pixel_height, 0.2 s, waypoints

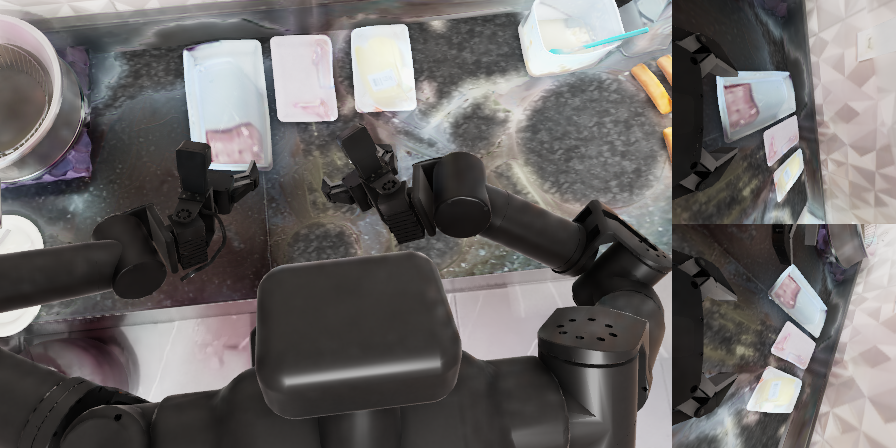R 25 901 293, -34 73 59, 83 -6 55, 101. L -204 903 304, 13 58 81, 99 0 -16, 100. Camera 1014, 0 98 20, 100 0 0

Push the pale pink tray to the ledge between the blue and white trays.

done
